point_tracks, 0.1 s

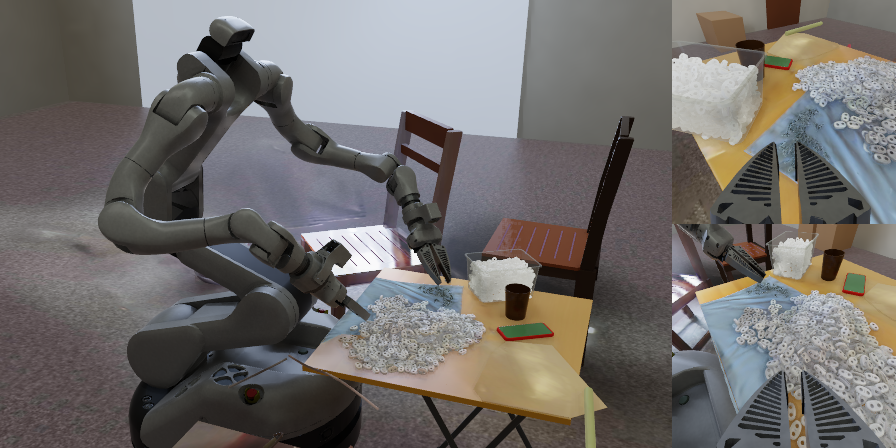R 62 217 1706, 59 53 61, 56 28 -78, 20. L 301 154 1982, 31 85 -43, -90 12 -42, 24. Base. Camera 854, 0 -94 -34
0: (332.3, 290.0, 1.632)
1: (356.8, 310.1, 1.721)
2: (366.4, 316.4, 1.690)
10: (427.2, 242.0, 2.033)
11: (436.2, 279.7, 1.972)
12: (449.2, 277.4, 1.991)
base: (0.000, 0.000, 0.000)

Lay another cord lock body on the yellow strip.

0: (332.3, 290.0, 1.632)
1: (356.7, 310.1, 1.722)
2: (366.5, 316.4, 1.690)
10: (426.2, 247.7, 1.989)
11: (427.5, 286.4, 1.924)
12: (443.0, 285.5, 1.934)
